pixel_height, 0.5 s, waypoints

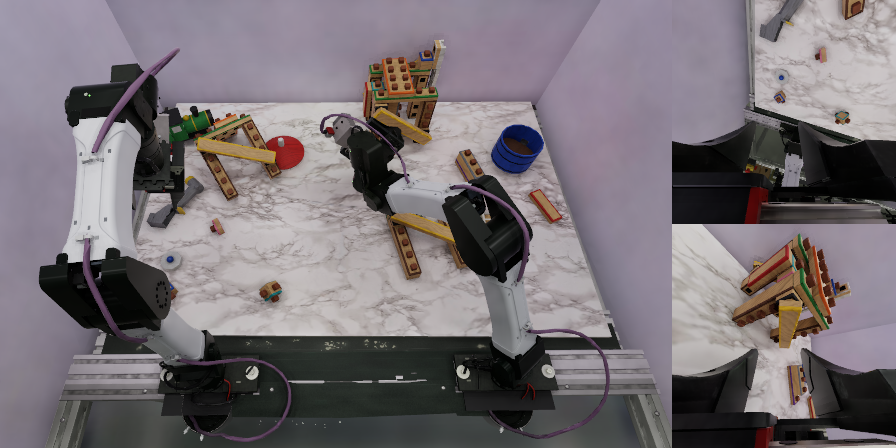R 125 722 637, 16 21 96, 57 -81 9, 68. L -340 603 381, -27 95 16, 95 24 17, 65. Camera 848, 0 88 48, 100 0 0

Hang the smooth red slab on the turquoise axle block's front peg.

R394136118499508503499 L154200245500500500499
